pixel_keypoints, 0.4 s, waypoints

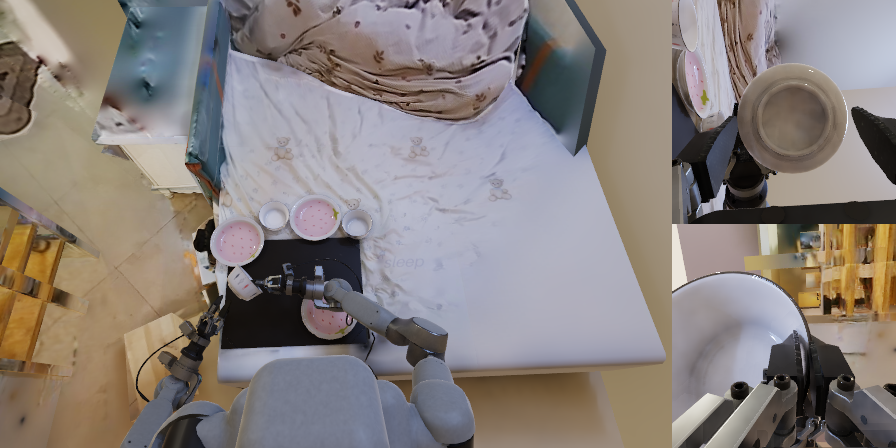R -286 192 1223, -99 -8 -6, -9 48 87, 8. L -339 232 1157, 46 -84 29, -6 -36 -93, 74. Camera 1367, 1 -43 -90

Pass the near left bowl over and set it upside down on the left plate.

R450592500412587503413589496 L378658501395599504404609503
